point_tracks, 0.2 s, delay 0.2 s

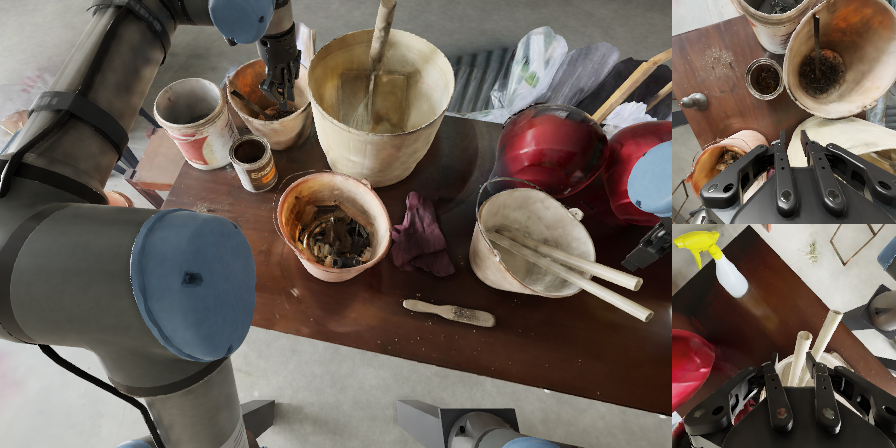R 549 59 564, 14 60 79, -81 53 -25, 46. L -112 -280 706, 0 45 89, 40 -82 41, 26. Camera 790, 0 -43 -90
0: (688.8, 215.6, 0.469)
1: (649.0, 246.5, 0.572)
2: (628.5, 266.6, 0.556)
10: (278.1, 50.4, 0.598)
11: (291.4, 93.9, 0.715)
12: (281.9, 107.1, 0.696)

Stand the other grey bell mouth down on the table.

0: (688.5, 215.6, 0.470)
1: (649.0, 246.6, 0.573)
2: (628.4, 266.7, 0.556)
10: (323.6, 111.6, 0.517)
11: (332.1, 153.5, 0.630)
12: (312.1, 161.8, 0.618)
